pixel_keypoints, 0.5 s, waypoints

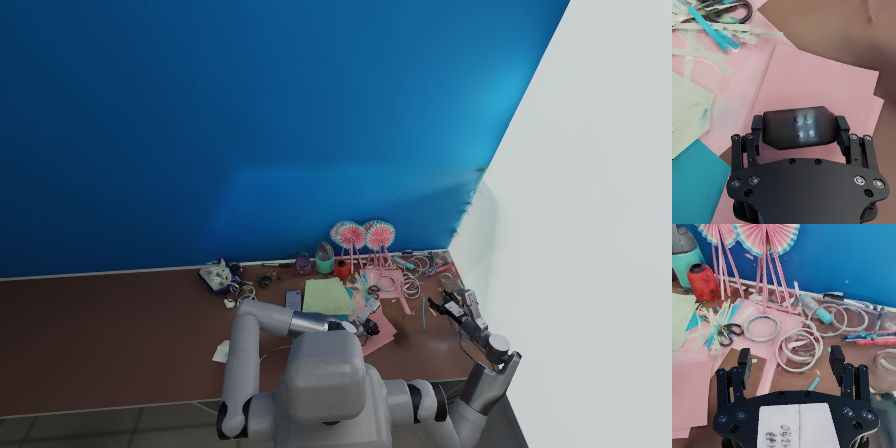R 399 283 1061, -42 -45 79, 90 -31 30, 70. L 139 417 1144, 45 14 88, 76 46 -46, 64. Camera 1189, -1 -67 -74

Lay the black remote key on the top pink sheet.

L521661502537660507524645499
